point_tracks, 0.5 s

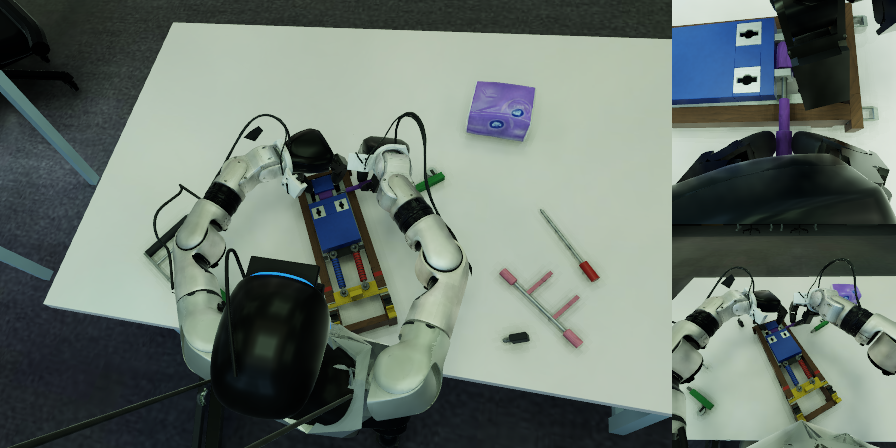R 59 -78 983, -38 63 68, -24 -78 58, 11, tips -27 78 126, -27 96 121, -56 44 53. L -26 -79 990, 21 58 78, 96 -29 -4, 39, tips 25 59 123, 30 110 125, 53 40 49. Camera 902, -14 -45 -88
0: (393.9, 139.0, 0.901)
1: (368.3, 190.2, 0.974)
2: (363.9, 178.5, 0.992)
3: (-0.027, 0.078, 0.126)
4: (-0.027, 0.096, 0.121)
5: (-0.056, 0.044, 0.053)
10: (307.9, 140.8, 0.896)
11: (337.4, 179.8, 0.989)
12: (308.9, 188.5, 0.991)
13: (0.025, 0.059, 0.123)
14: (0.030, 0.110, 0.125)
15: (0.053, 0.040, 0.049)

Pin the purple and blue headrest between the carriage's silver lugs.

0: (393.1, 139.4, 0.902)
1: (366.9, 188.6, 0.978)
2: (364.1, 181.1, 0.989)
4: (-0.027, 0.097, 0.121)
10: (308.2, 140.8, 0.896)
11: (341.4, 178.5, 0.989)
12: (305.3, 189.5, 0.991)
13: (0.027, 0.055, 0.123)
14: (0.031, 0.113, 0.125)
